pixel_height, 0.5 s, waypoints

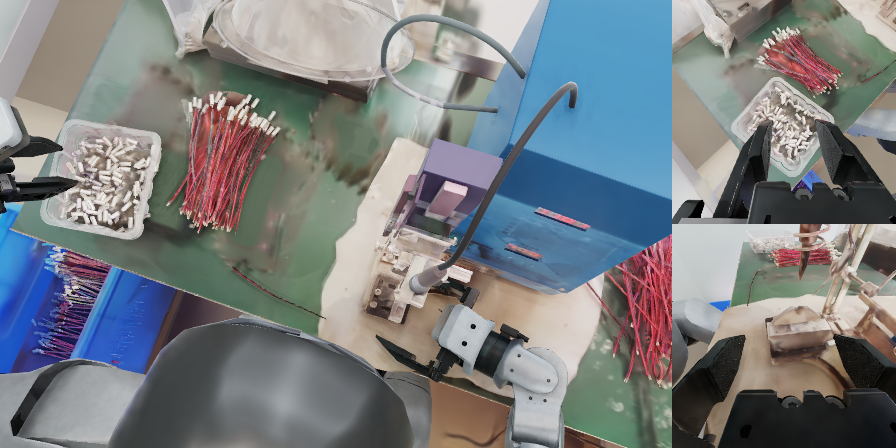R 78 694 42, -82 34 46, 49 -2 87, 82. L -297 584 190, 57 77 29, 47 -2 -89, 40. Camera 712, 0 98 21, 100 0 0

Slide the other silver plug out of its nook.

R415316029497500500500 L062165129500500500501
